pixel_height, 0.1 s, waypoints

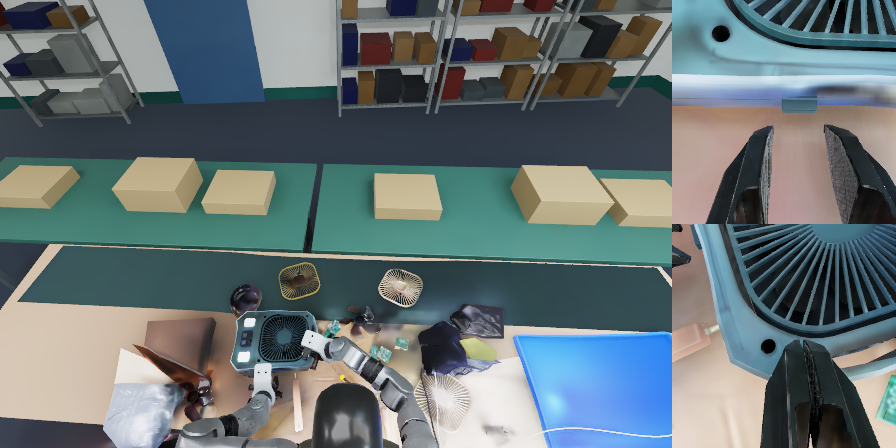R -105 1018 374, -66 72 21, 30 -1 96, 0. L -224 1048 311, -2 71 70, 100 -1 4, 27. Camera 1081, -1 74 68, 100 2 0

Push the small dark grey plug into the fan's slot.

R311355055497501496500 L271377033500500500479
